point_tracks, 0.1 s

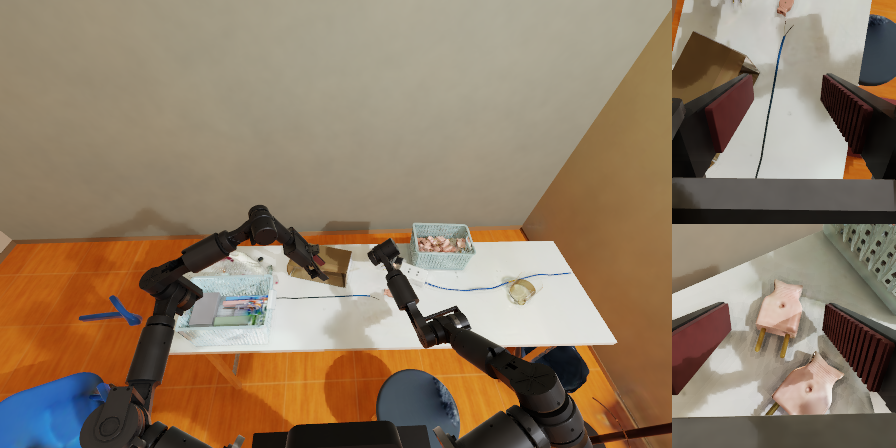R 259 145 1450, 34 6 94, 87 37 -33, 73. L -46 166 1091, 46 53 71, 21 72 -66, 56. Camera 1198, 0 -67 -75
0: (385.8, 255.6, 1.337)
1: (381.5, 250.7, 1.466)
2: (399.6, 258.7, 1.435)
10: (305.2, 254.9, 1.006)
11: (325.0, 279.3, 1.066)
12: (321.2, 261.8, 1.117)

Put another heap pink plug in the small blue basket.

0: (385.7, 255.6, 1.337)
1: (382.2, 251.0, 1.464)
2: (398.9, 258.3, 1.436)
10: (305.0, 254.8, 1.008)
11: (324.8, 279.4, 1.067)
12: (321.1, 261.4, 1.120)
